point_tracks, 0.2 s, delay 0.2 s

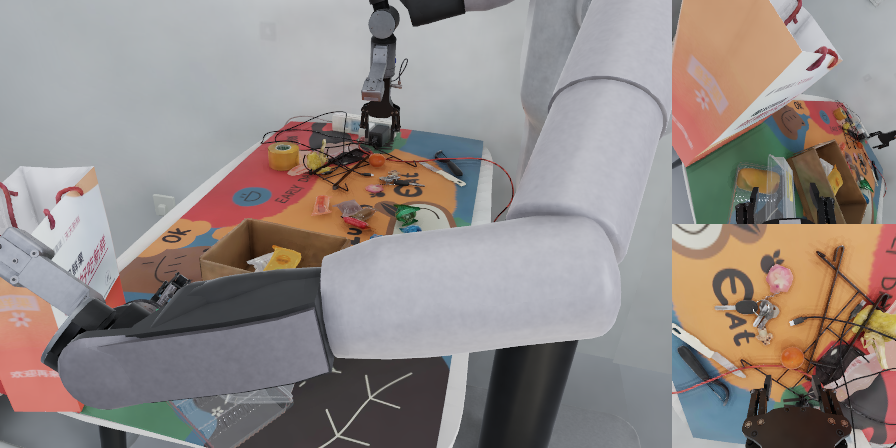R 106 -222 1344, 1 87 50, -96 -14 24, 55. L -220 112 686, -18 6 98, 54 -83 15, 70. Camera 570, 0 -87 -50
0: (381.6, 83.7, 1.284)
1: (394.9, 134.2, 1.335)
2: (364.9, 131.3, 1.353)
10: (142.6, 326.1, 0.568)
11: (179.8, 283.7, 0.693)
12: (136.8, 345.8, 0.679)

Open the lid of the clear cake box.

0: (381.6, 83.8, 1.284)
1: (395.1, 134.3, 1.335)
2: (364.7, 131.3, 1.353)
10: (155.2, 332.8, 0.584)
11: (189.5, 290.4, 0.708)
12: (147.7, 351.3, 0.695)
